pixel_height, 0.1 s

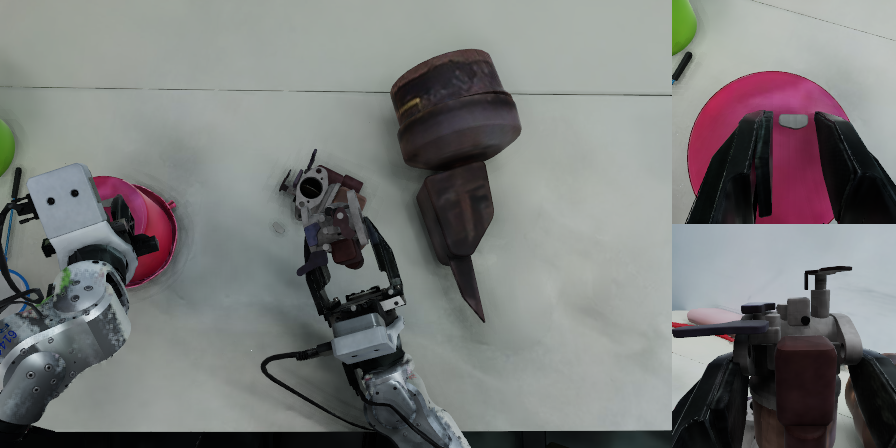R 21 588 125, -34 -30 89, 93 -26 26, 54. L -214 615 160, -23 66 71, 95 0 30, 25. Camera 721, 3 97 23, 100 -3 0

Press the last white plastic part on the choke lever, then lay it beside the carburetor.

R340237133500500500459 L105206107500501500475
